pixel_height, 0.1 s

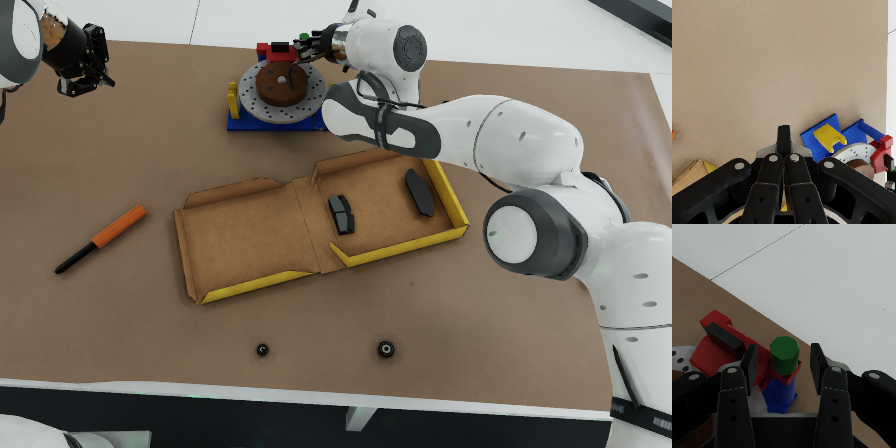R -36 718 850, -52 53 67, 79 1 61, 45. L -380 634 633, 13 93 34, 33 -36 87, 0. Camera 837, 3 87 49, 100 -4 0

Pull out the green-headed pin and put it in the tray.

R306039119503501501501 L107081203
